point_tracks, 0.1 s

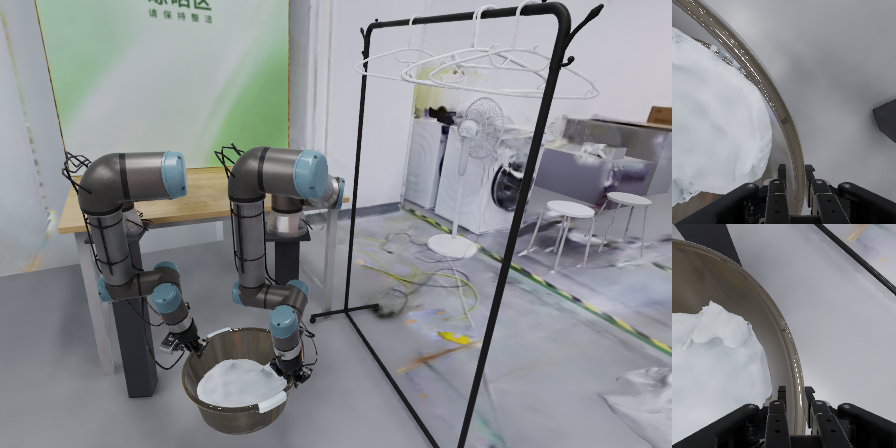R -134 495 1233, 3 79 61, 94 18 -27, 20. L -471 435 1329, 5 75 66, -94 -18 28, 20. Camera 1304, 6 -92 -38
0: (289.4, 359.8, 1.160)
1: (287.3, 380.3, 1.239)
2: (299.0, 384.0, 1.228)
10: (185.5, 332.8, 1.249)
11: (191.5, 351.3, 1.335)
12: (201.5, 354.4, 1.324)

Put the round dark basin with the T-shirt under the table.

0: (288.7, 363.8, 1.172)
1: (289.5, 384.8, 1.248)
2: (295.3, 386.6, 1.243)
10: (184.6, 337.8, 1.257)
11: (192.8, 356.7, 1.340)
12: (197.8, 358.2, 1.334)
